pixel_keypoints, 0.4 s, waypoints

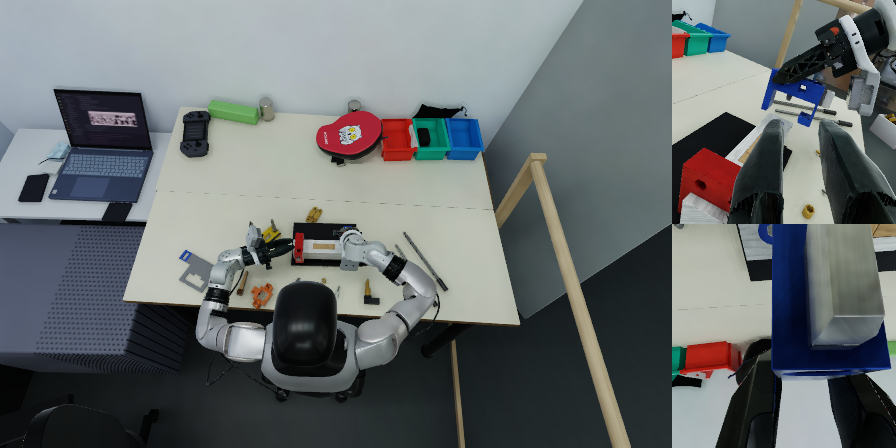R 34 23 1111, -9 -24 97, -99 -5 -11, 24. L -131 57 1062, 95 -29 12, 29 64 -71, 18. Camera 1126, 2 -48 -88

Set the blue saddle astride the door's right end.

R515534514516514510509514514 L413549500454535503453524497
